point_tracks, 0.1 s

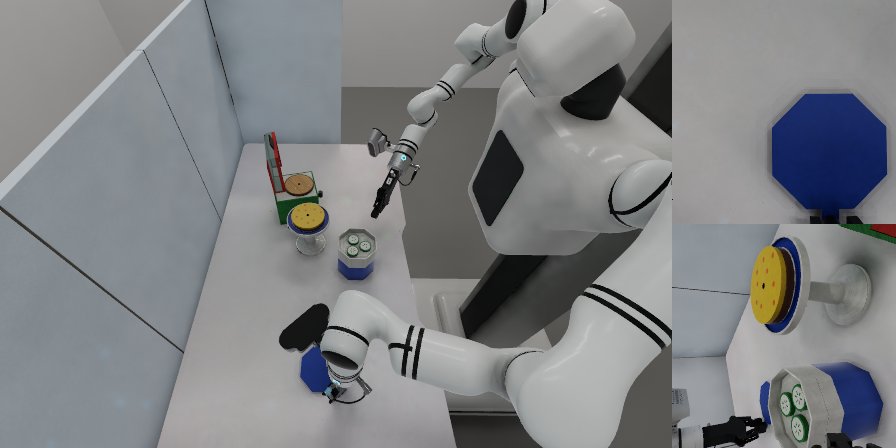R 104 -23 816, -45 89 -12, 23 25 94, 0. L 13 343 633, -1 64 77, 72 -53 44, 24. Camera 730, 0 -64 -77
0: (393.3, 177.0, 0.830)
1: (374.0, 214.3, 0.806)
2: (374.8, 216.3, 0.825)
10: (343.7, 372.7, 0.541)
11: (349.5, 379.2, 0.643)
12: (334.7, 395.3, 0.624)

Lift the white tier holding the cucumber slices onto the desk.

10: (344.0, 370.5, 0.533)
11: (350.7, 376.5, 0.637)
12: (333.9, 394.6, 0.615)
